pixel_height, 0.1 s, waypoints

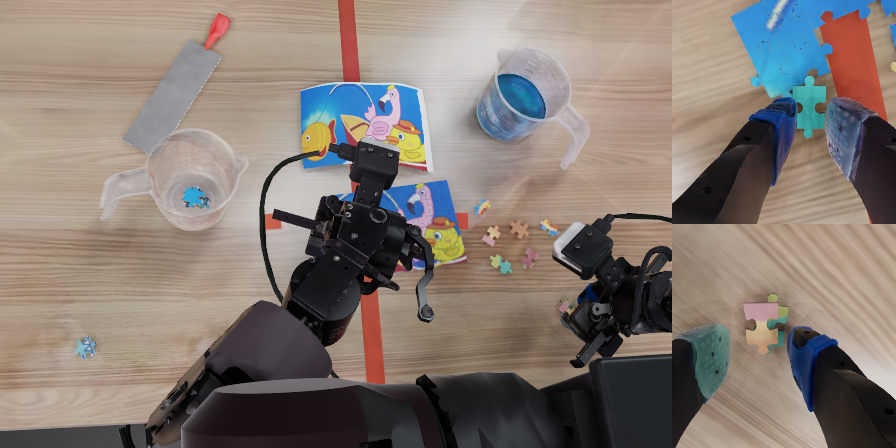R 415 838 200, -16 98 14, 68 0 73, 25. L 153 836 277, 7 94 34, 97 0 -23, 14. Camera 853, 16 93 32, 99 -17 0

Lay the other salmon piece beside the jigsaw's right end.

R576311016500499499501 L339228037500500498498
